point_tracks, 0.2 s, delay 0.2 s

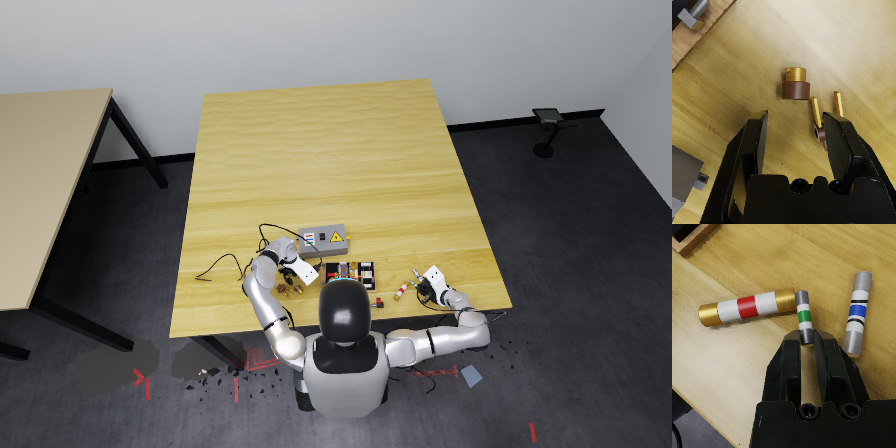R 283 216 1215, -50 -12 86, 74 -57 35, 9. L -136 192 1206, 9 70 71, -69 56 -46, 38. Camera 1181, -1 -53 -85
0: (445.8, 297.4, 1.112)
1: (416.1, 289.7, 1.210)
2: (421.6, 284.4, 1.220)
10: (289.7, 258.3, 1.120)
11: (289.6, 285.9, 1.193)
12: (302.4, 275.1, 1.219)

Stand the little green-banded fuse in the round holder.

0: (441.0, 291.8, 1.095)
1: (412.0, 284.4, 1.194)
2: (415.1, 279.5, 1.199)
10: (289.6, 258.3, 1.120)
11: (289.5, 286.0, 1.193)
12: (302.5, 275.1, 1.219)
